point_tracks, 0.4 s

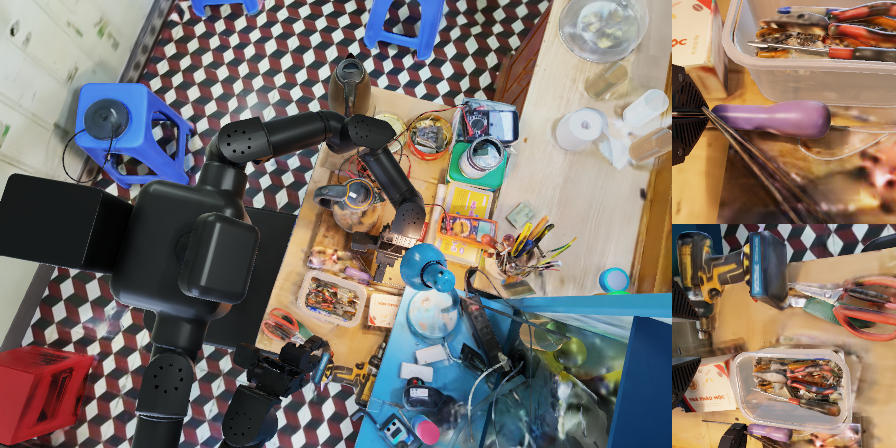R -47 333 1155, 36 8 93, 27 -96 -2, 30. L 135 176 1417, -11 64 76, 21 -73 65, 4. Camera 1486, -1 -19 -98
0: (297.9, 360.8, 1.043)
1: (315.3, 360.2, 1.156)
2: (320.5, 341.9, 1.155)
10: (385.4, 256.8, 1.326)
11: (378.6, 275.6, 1.425)
12: (377.4, 281.7, 1.409)

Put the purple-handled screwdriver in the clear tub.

0: (297.9, 360.7, 1.044)
1: (315.2, 360.3, 1.156)
2: (320.5, 341.8, 1.155)
10: (385.6, 257.6, 1.326)
11: (378.7, 277.0, 1.423)
12: (377.7, 282.0, 1.410)
